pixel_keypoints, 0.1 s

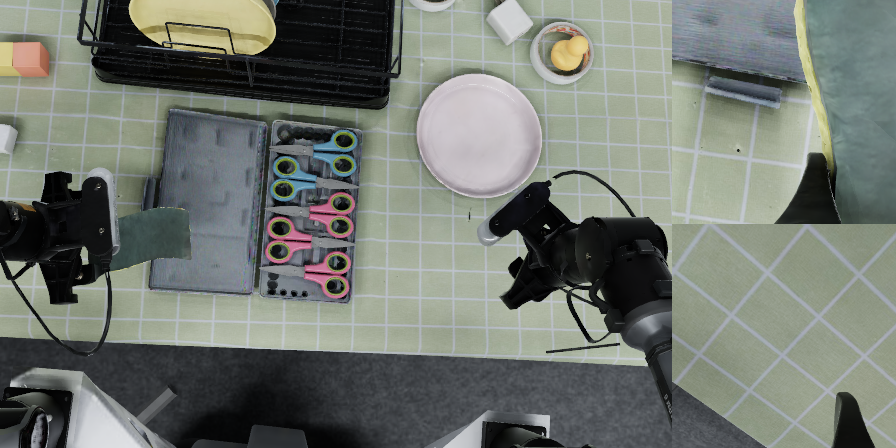R 245 52 789, -8 15 98, 77 -62 16, 37. L -280 23 750, 26 12 96, 11 98 -16, 53. Camera 864, 9 -15 -98

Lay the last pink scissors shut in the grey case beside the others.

R755551499692585499725546499 L196512500269549504268508496
